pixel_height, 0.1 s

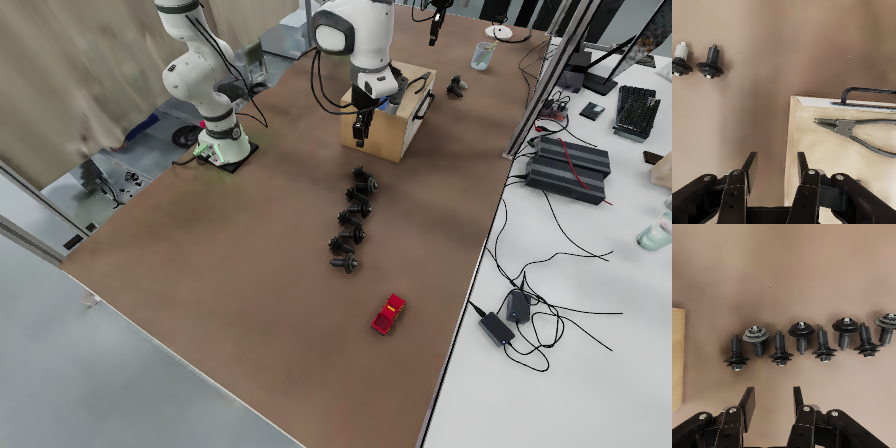R 65 583 707, -2 100 -3, -33 -4 -94, 41. L 358 553 1233, -1 100 -1, -37 -2 -93, 42. Camera 858, -2 82 57, 100 2 0

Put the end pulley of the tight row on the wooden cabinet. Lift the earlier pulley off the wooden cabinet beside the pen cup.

R360166241503495498501 L424034337502496498499
